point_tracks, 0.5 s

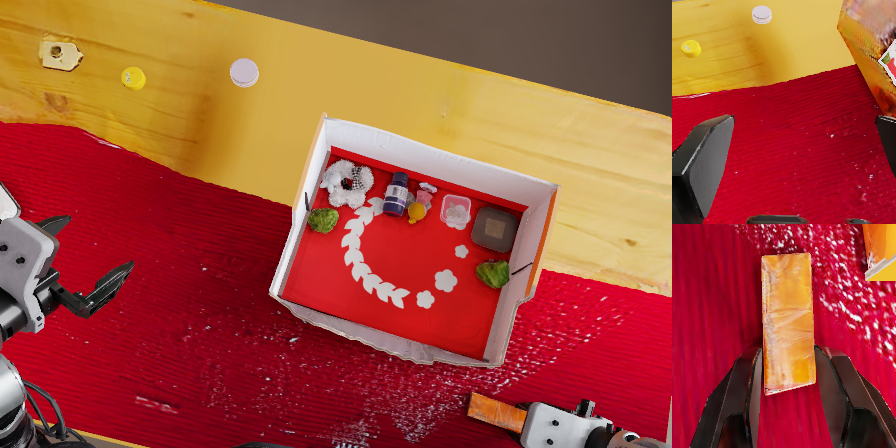R 224 240 811, -56 -4 83, 35 -91 20, 27. L -253 23 699, 50 -51 70, 81 55 -18, 82. Camera 857, 0 -22 -98
0: (609.6, 453.2, 0.712)
1: (515.0, 440.5, 0.807)
2: (526.6, 402.8, 0.816)
10: (-4.6, 315.5, 0.615)
11: (131.0, 273.8, 0.689)
12: (58.1, 219.4, 0.708)

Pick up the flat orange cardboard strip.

0: (611.6, 454.3, 0.706)
1: (519.4, 430.8, 0.803)
2: (524.3, 414.6, 0.808)
